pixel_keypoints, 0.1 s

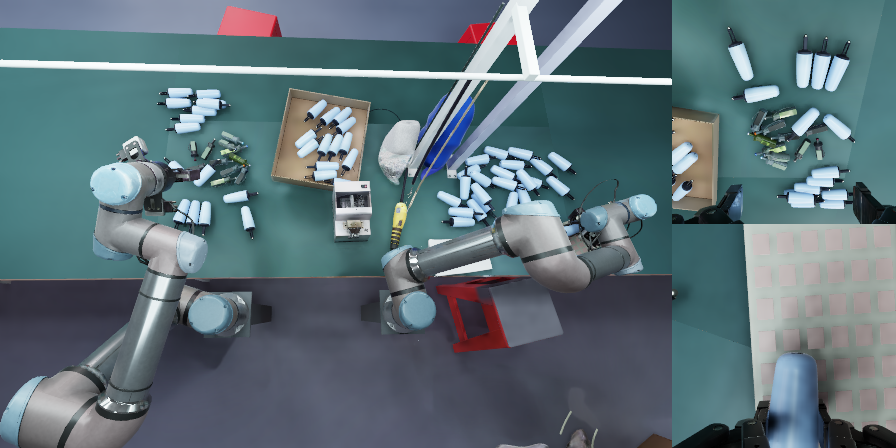R 928 24 1340, -6 26 96, 34 91 -22, 38. L -437 -141 933, -7 -22 97, -100 1 -7, 87. Camera 1297, 6 -26 -96

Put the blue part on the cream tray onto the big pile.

R753489501727499498731505505
